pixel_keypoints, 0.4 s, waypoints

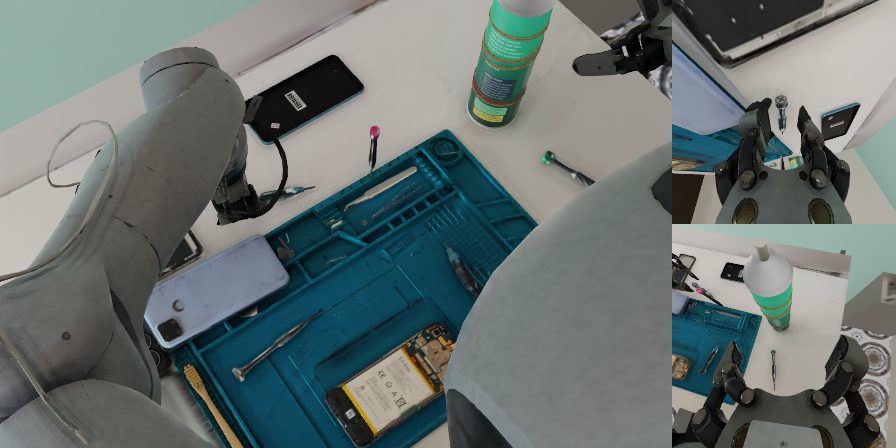R 293 -211 869, -62 -18 77, 65 -66 37, 121. L -117 -35 967, 7 28 96, -29 -91 29, 34. Camera 858, 0 -48 -88

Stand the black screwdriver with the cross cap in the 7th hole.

L386416515400435513411498512
